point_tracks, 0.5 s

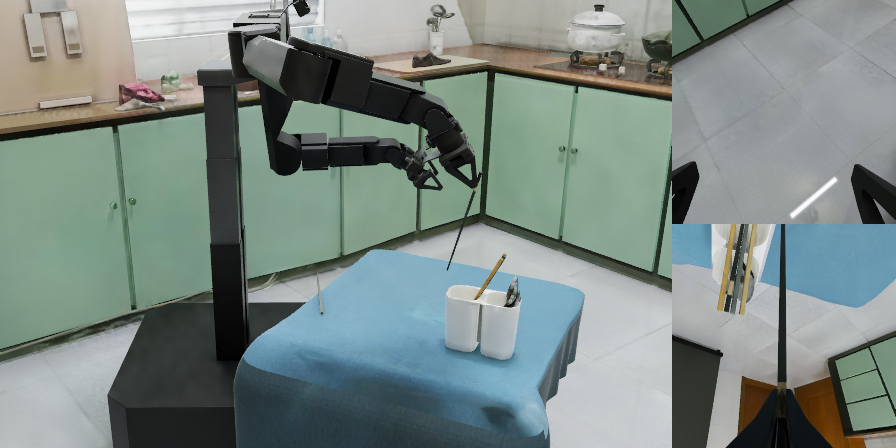R 288 -88 1673, 51 80 31, 10 -41 91, 5. L 305 -135 2399, 82 49 29, 2 48 -88, 99. Base. Camera 856, 0 -94 -34
0: (445.5, 134.6, 1.636)
1: (472.5, 184.3, 1.661)
2: (471.8, 180.1, 1.684)
10: (404.9, 159.2, 2.365)
11: (439.1, 188.1, 2.347)
12: (433.9, 171.2, 2.451)
base: (0.000, 0.000, 0.000)

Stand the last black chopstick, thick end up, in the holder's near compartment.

0: (446.9, 133.8, 1.603)
1: (479.6, 180.4, 1.631)
2: (478.5, 176.9, 1.649)
10: (404.9, 159.2, 2.365)
11: (439.1, 188.2, 2.347)
12: (433.9, 171.3, 2.452)
